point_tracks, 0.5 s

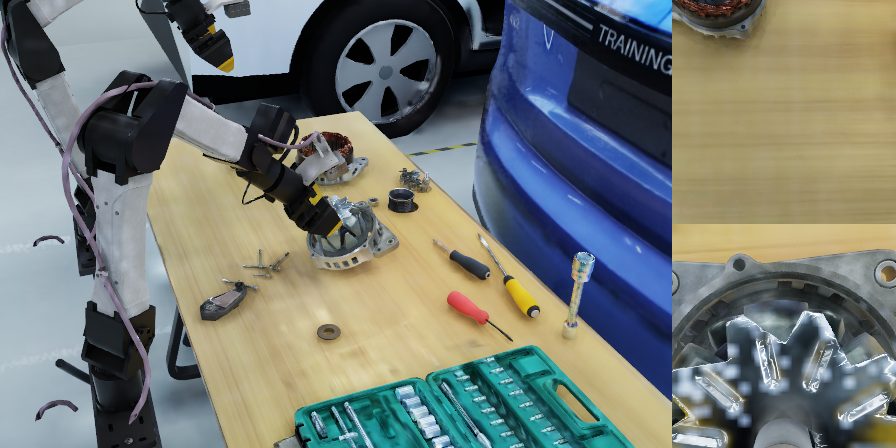R -16 -23 1294, 67 41 62, 36 54 -76, 77. L -212 -307 1353, 48 67 57, 35 45 -82, 94. Camera 759, 0 -86 -52
0: (278.2, 180.9, 1.221)
1: (317.7, 197.2, 1.331)
2: (337.0, 226.2, 1.258)
10: (182.5, 3.7, 1.284)
11: (228.4, 66.6, 1.306)
12: (214.4, 50.3, 1.399)

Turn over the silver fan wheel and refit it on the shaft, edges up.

0: (259.5, 152.5, 1.167)
1: (303.8, 166.5, 1.275)
2: (322.6, 193.5, 1.214)
10: (208.4, 16.6, 1.295)
11: (259.1, 69.1, 1.282)
12: (240.3, 75.7, 1.385)
